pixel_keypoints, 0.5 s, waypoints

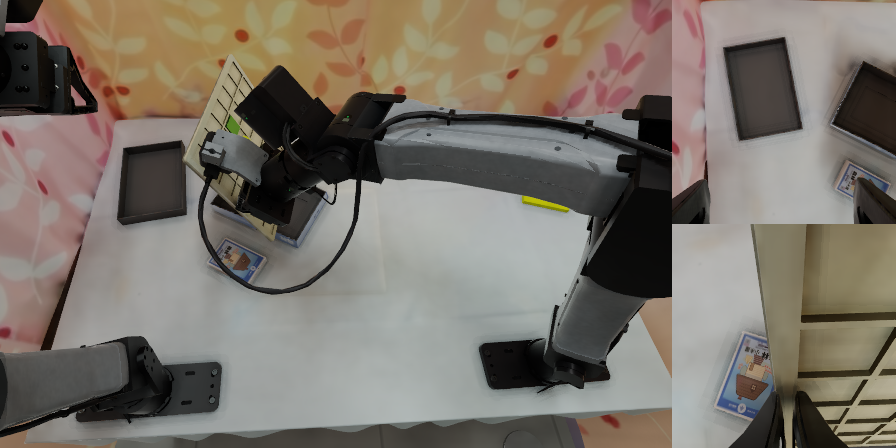R -138 -30 518, -68 29 67, 12 -86 49, 8. L -322 -138 395, -4 0 100, 100 -3 4, 70. Camera 595, 4 -49 -87

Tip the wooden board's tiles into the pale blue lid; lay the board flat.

R446421524384463488387446481 L122242500263319500178321499
